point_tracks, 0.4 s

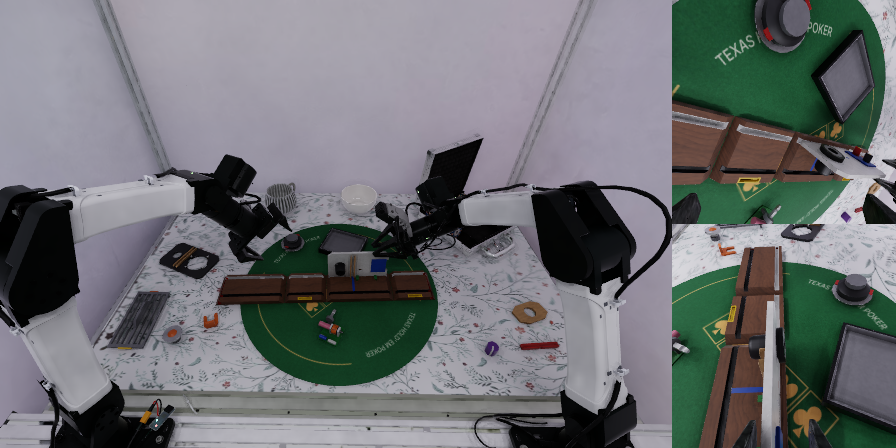R 102 61 783, -87 39 31, -1 -63 77, 31. L -148 44 750, 48 45 76, 71 -71 -3, 94. Camera 655, 0 -76 -65
0: (423.2, 230.2, 0.746)
1: (378.3, 256.0, 0.763)
2: (376.0, 241.9, 0.802)
10: (237.8, 219.0, 0.659)
11: (290.6, 225.4, 0.748)
12: (256.8, 259.2, 0.751)

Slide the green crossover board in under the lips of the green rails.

0: (443.8, 221.5, 0.720)
1: (398.3, 250.8, 0.738)
2: (394.6, 236.8, 0.777)
10: (237.8, 219.0, 0.659)
11: (290.7, 225.4, 0.748)
12: (256.7, 259.2, 0.751)
